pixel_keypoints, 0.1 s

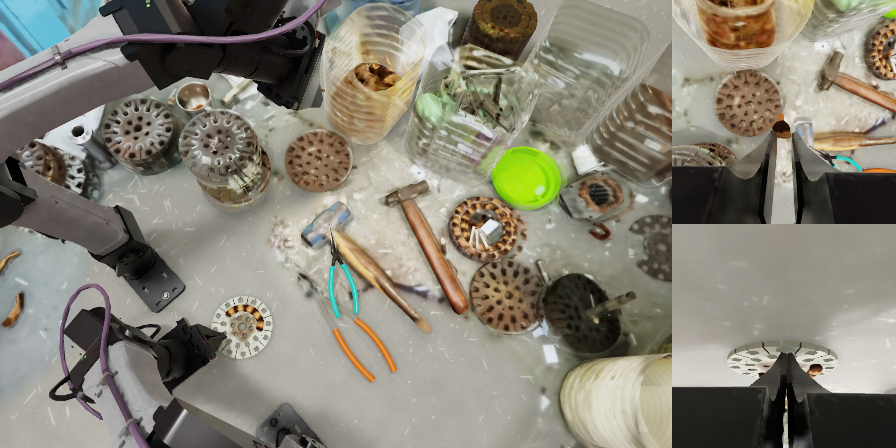R -200 196 760, 18 19 97, -59 -77 26, 0. L -32 -185 648, 61 -11 79, 68 58 -44, 12. Camera 799, 0 -33 -94

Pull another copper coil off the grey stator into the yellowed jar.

R349682513387685510381670510 L454205527515227524506214511
